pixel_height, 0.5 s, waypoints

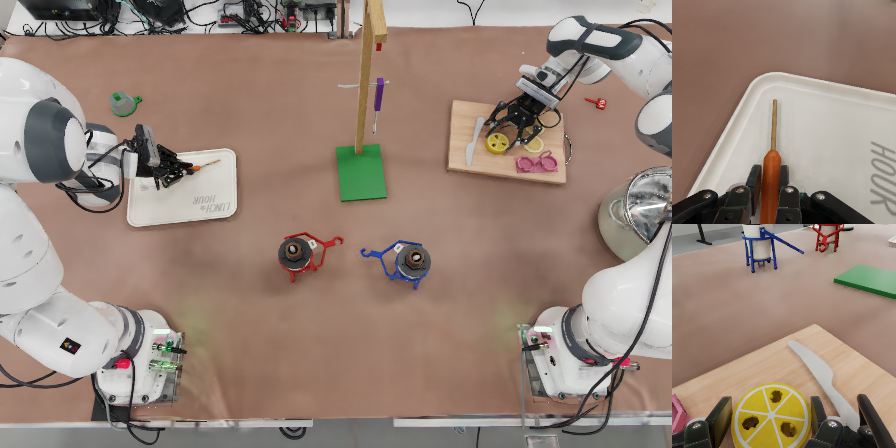R 458 1006 634, -59 54 -61, -72 0 69, 65. L -440 1021 560, 65 71 27, 38 1 -92, 15. Camera 1045, -1 93 36, 100 1 0

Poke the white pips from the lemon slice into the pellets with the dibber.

R498143041500500500460 L188169023499500501485
